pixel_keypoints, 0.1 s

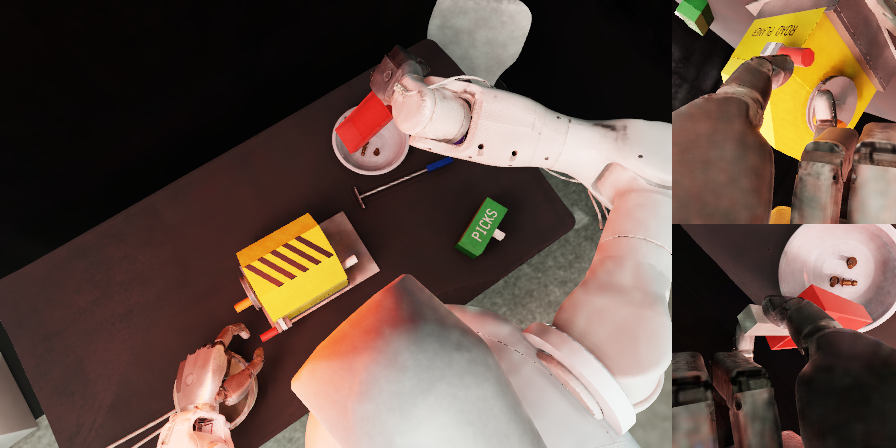R 122 -264 932, 32 -19 93, 49 87 1, 14, tips -49 -82 194, -46 -104 195, -28 -77 96, -8 -81 89, 10 -88 81. L -157 223 883, 48 -19 86, -66 -73 21, 27, tips -52 75 195, -51 110 195, -29 79 95, -10 81 92, 9 87 81. Camera 1038, 0 -27 -96

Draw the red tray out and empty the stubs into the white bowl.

R548282489554292495559305494t500500500i500500500 L370723500408662501425695499t500501500i500499500
